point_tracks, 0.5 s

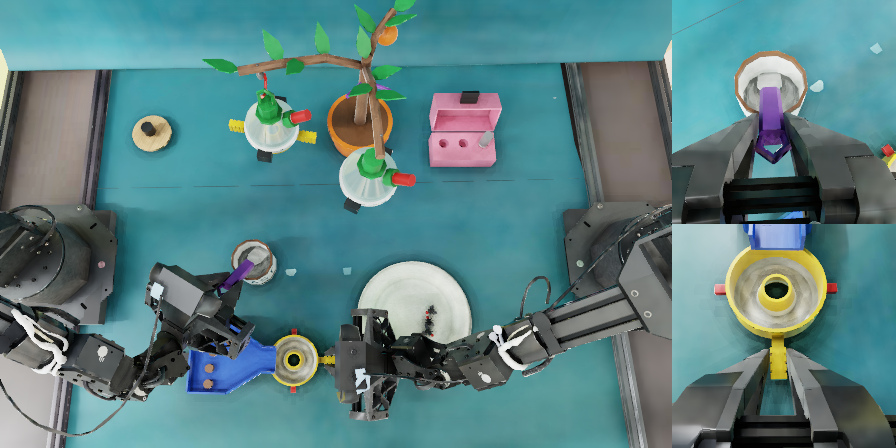R -8 211 743, -73 15 67, 2 -97 24, 12. L -156 85 714, 40 -48 78, 86 49 -15, 17. Camera 796, 0 -26 -97
0: (393.5, 363.5, 0.662)
1: (330.8, 370.8, 0.739)
2: (331.3, 349.6, 0.747)
10: (178.1, 334.4, 0.621)
11: (241.8, 287.7, 0.712)
12: (221.0, 275.0, 0.717)

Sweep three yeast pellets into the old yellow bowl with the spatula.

0: (393.4, 363.6, 0.662)
1: (330.9, 366.9, 0.741)
2: (331.2, 353.5, 0.745)
10: (172.9, 336.9, 0.607)
11: (233.6, 285.8, 0.699)
12: (222.2, 278.9, 0.702)
